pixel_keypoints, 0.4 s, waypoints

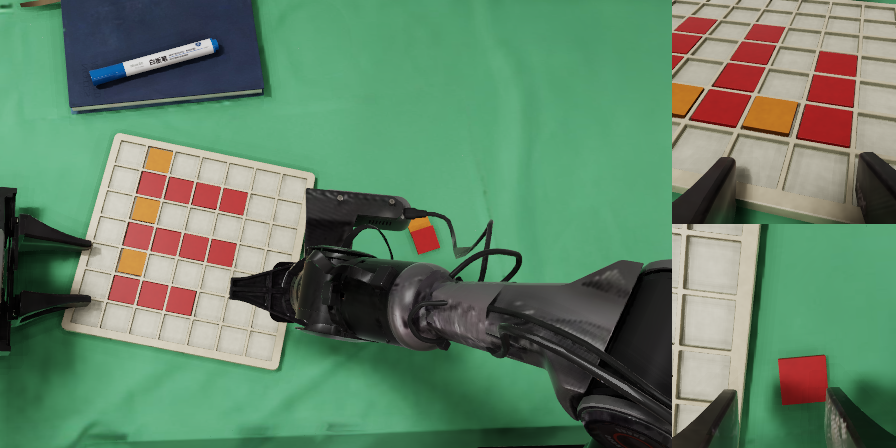R -21 69 845, -10 8 99, 99 7 10, 37. L -259 49 852, 89 7 45, 8 94 -32, 50. Camera 865, 11 -31 -94

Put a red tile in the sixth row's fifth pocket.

R502626538459625532519626533 L124569516235635527236531528
